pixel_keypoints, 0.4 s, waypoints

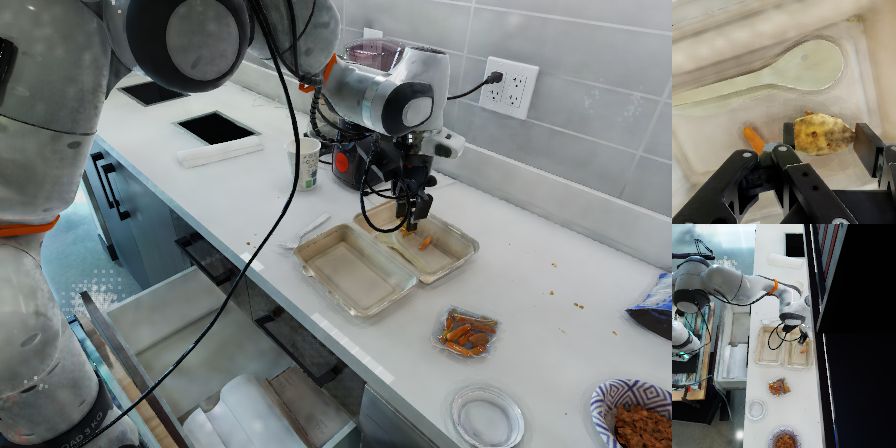R 150 -9 928, -1 83 56, -32 -53 78, 49. Camera 576, 0 -81 -58

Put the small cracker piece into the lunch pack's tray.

R575429513577513519564490511
